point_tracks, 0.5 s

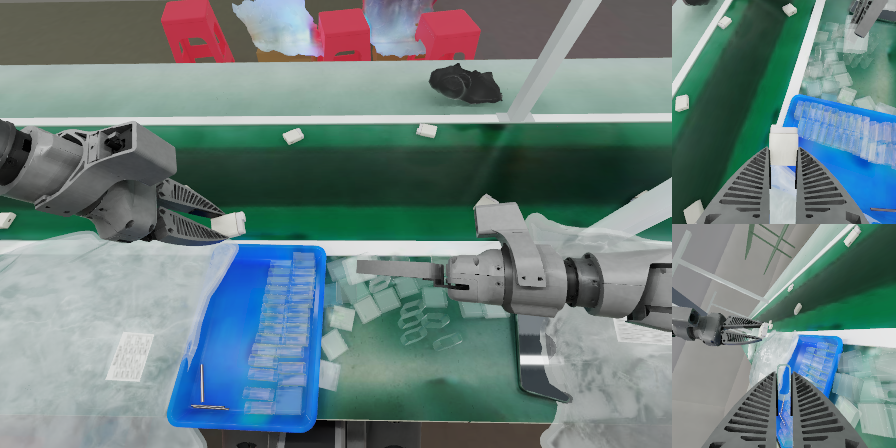R 50 67 440, -92 0 39, 38 19 91, 17. L -196 3 468, 39 26 88, 27 88 -38, 35. Camera 585, -2 -52 -85
0: (452.9, 273.0, 0.393)
1: (364.9, 267.0, 0.423)
2: (371.6, 268.2, 0.457)
10: (143.4, 201.4, 0.362)
11: (217.7, 241.0, 0.458)
12: (213.9, 211.4, 0.479)

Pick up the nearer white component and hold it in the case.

0: (409.8, 258.5, 0.422)
1: (329.7, 242.5, 0.437)
2: (334.2, 247.7, 0.468)
10: (160.5, 210.0, 0.350)
11: (231.9, 250.3, 0.444)
12: (231.9, 220.4, 0.463)
